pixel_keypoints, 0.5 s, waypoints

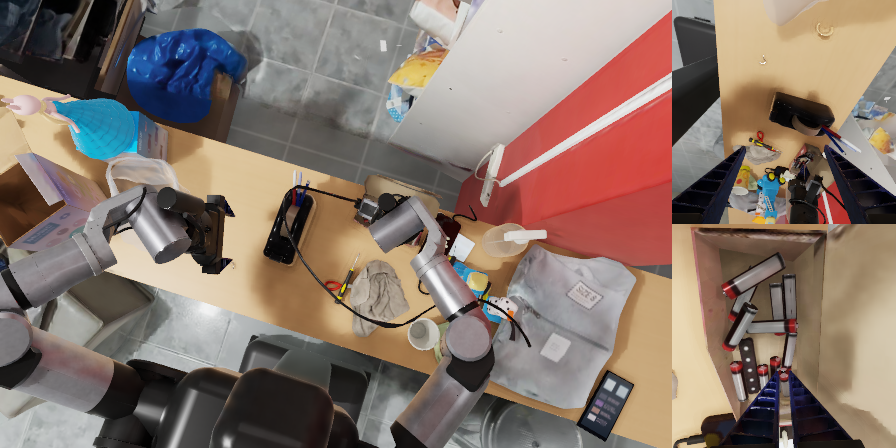R 171 -11 1316, 7 -5 100, 37 -93 -7, 12. L -228 29 1102, 19 11 97, 4 -99 11, 92. Camera 1338, -2 -11 -99

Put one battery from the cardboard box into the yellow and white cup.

R569495446564497451567486451 L370512500396480500393561500
